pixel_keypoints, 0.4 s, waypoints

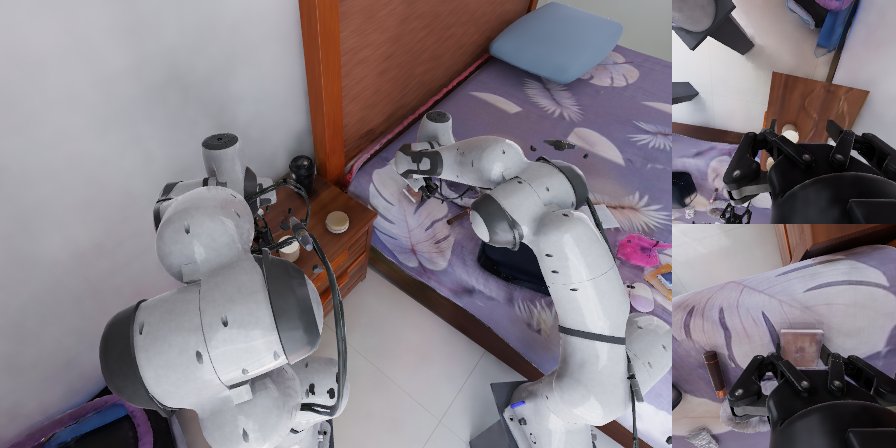R 282 -111 1396, -1 55 84, -54 -71 46, 69. L -222 54 1030, 0 62 78, -86 -40 31, 89. Camera 1053, 0 -62 -79

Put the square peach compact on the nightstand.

R589400467587442476577429463 L406487500398518500431545500
